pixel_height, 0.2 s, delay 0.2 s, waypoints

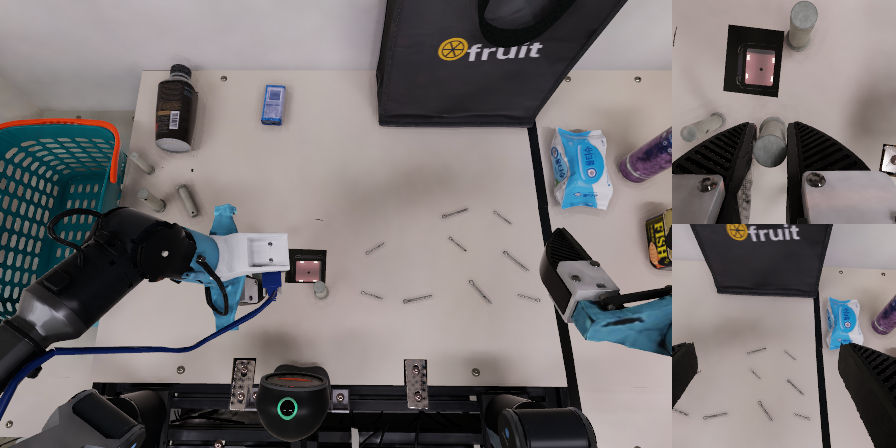R 259 359 90, -1 64 77, 100 -2 3, 96. L -122 604 101, 30 95 3, 8 1 -100, 19. Camera 691, -1 96 29, 100 1 0

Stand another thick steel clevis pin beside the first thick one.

R622243332 L270282085498540497481
